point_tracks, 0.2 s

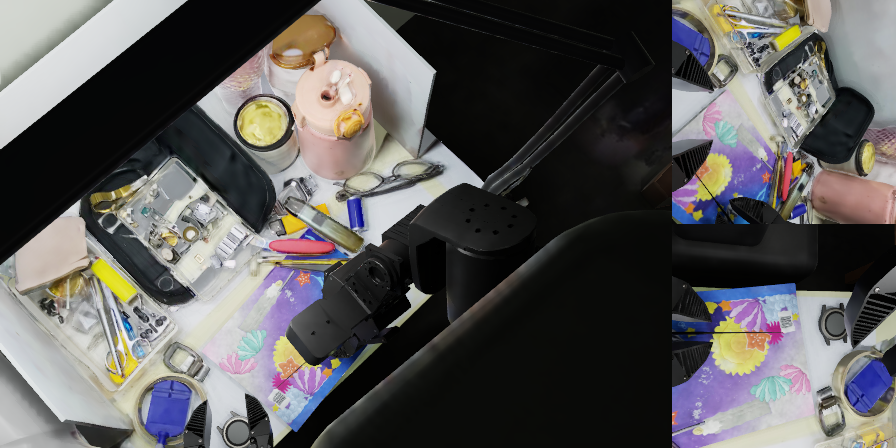R -6 138 957, -32 49 81, -66 -73 18, 16. L -121 210 888, -12 -61 79, 99 -15 4, 41. Camera 1007, 0 -24 -97
0: (365.9, 296.5, 0.859)
1: (341.2, 349.0, 0.954)
2: (321.5, 326.4, 0.960)
10: (230.0, 505.1, 0.793)
11: (255.5, 406.3, 0.889)
12: (201.4, 414.8, 0.887)

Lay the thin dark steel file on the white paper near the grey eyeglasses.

0: (363.2, 295.7, 0.860)
1: (338.7, 348.2, 0.954)
2: (319.4, 326.3, 0.960)
10: (230.1, 506.3, 0.793)
11: (256.1, 407.1, 0.889)
12: (201.3, 415.7, 0.887)
